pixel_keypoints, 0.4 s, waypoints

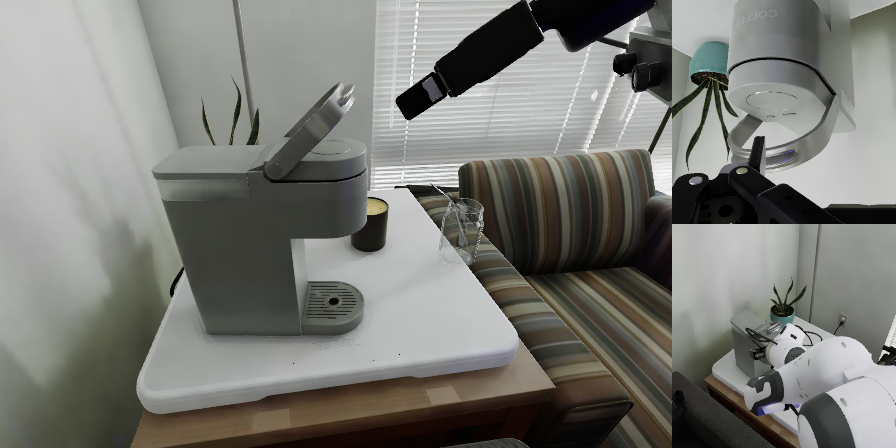R 75 -118 310, -70 34 63, -45 48 -75, 88. Camera 442, -3 -85 -52

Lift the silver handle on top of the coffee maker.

done
